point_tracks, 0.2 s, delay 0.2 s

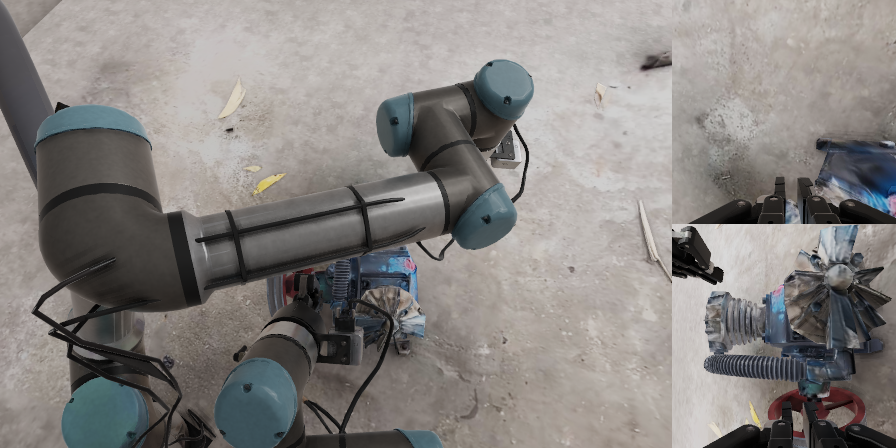R -33 116 793, 15 -20 97, -2 98 20, 13. L 176 -52 934, -12 39 91, -3 92 -40, 13. Camera 1011, 0 -55 -83
0: (297.3, 331.6, 0.676)
1: (314.7, 290.0, 0.789)
2: (314.4, 310.6, 0.796)
10: (455.9, 161.5, 0.825)
11: (434.3, 203.5, 0.928)
12: (433.4, 186.9, 0.941)

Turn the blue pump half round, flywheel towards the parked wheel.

0: (298.5, 339.3, 0.692)
1: (316.1, 297.5, 0.805)
2: (315.6, 317.9, 0.812)
10: (452.4, 166.4, 0.832)
11: (431.3, 207.4, 0.935)
12: (430.7, 191.1, 0.948)
